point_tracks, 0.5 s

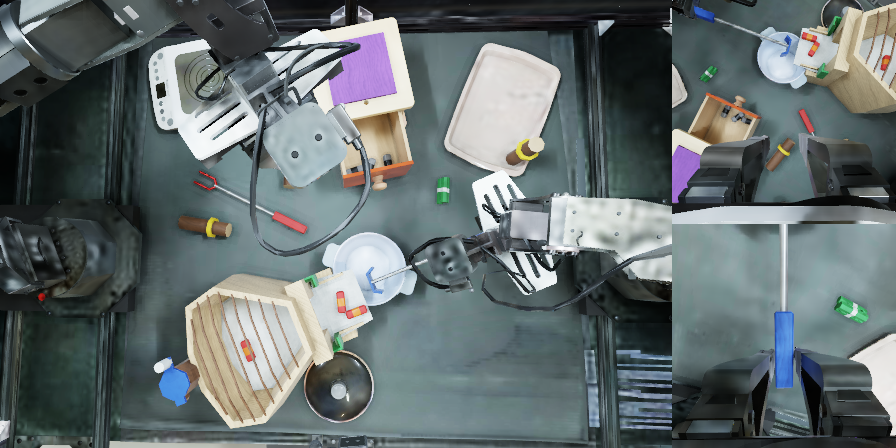R 232 15 578, 7 7 100, -38 -92 9, 14. L -48 -80 430, 22 38 90, -80 60 -6, 26. Camera 702, -3 -9 -100
0: (527.4, 229.2, 0.458)
1: (498.4, 244.8, 0.576)
2: (488.6, 223.2, 0.579)
10: (246.7, 71.1, 0.322)
11: (275.8, 163.2, 0.429)
12: (309.3, 138.5, 0.432)

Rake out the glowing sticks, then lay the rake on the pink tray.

0: (533.0, 248.8, 0.468)
1: (502.0, 254.7, 0.587)
2: (496.4, 242.4, 0.589)
10: (247.0, 71.2, 0.323)
11: (275.7, 163.3, 0.429)
12: (309.5, 138.6, 0.432)
